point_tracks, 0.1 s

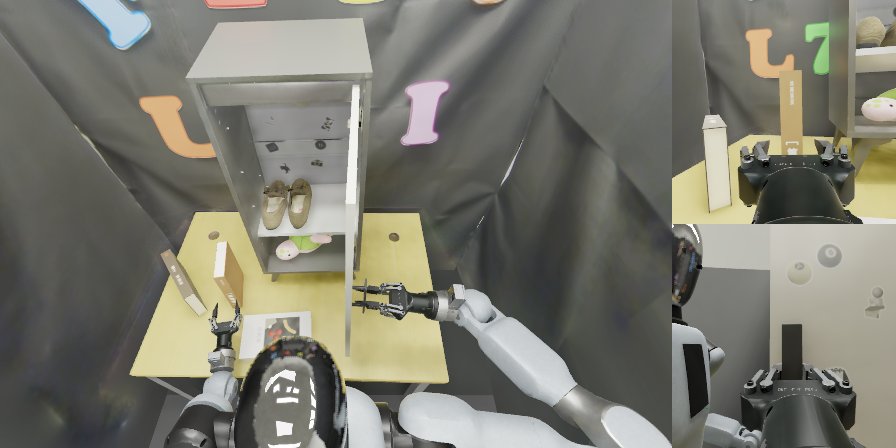R 59 180 787, -99 -14 -8, 6 -78 63, 30. L -413 299 1191, -15 -76 63, 99 -13 8, 71. Camera 1250, -2 -63 -78
0: (406.1, 301.8, 0.796)
1: (359.4, 305.1, 0.771)
2: (359.8, 286.8, 0.803)
10: (224.7, 334.2, 1.115)
11: (239.0, 301.2, 1.194)
12: (214.7, 304.8, 1.187)

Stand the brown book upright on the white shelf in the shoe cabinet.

0: (412.7, 299.8, 0.800)
1: (366.6, 298.2, 0.784)
2: (366.5, 290.9, 0.796)
10: (224.8, 334.2, 1.116)
11: (239.0, 301.2, 1.194)
12: (214.8, 304.9, 1.187)
